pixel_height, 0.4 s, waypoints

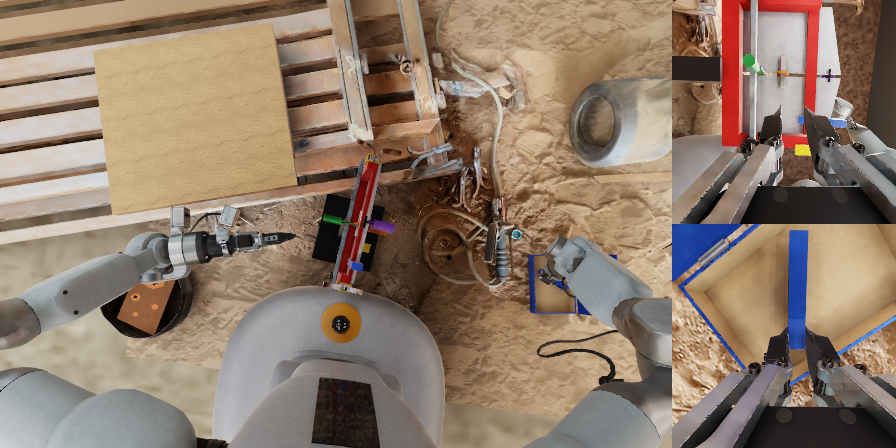R 627 1207 -49, 24 96 -16, -58 1 -81, 14. L -97 858 45, 99 6 12, 6 -100 0, 20. Camera 1233, 0 100 8, 100 0 0

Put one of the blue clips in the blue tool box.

R544273018500500500486 L290236375500500500501
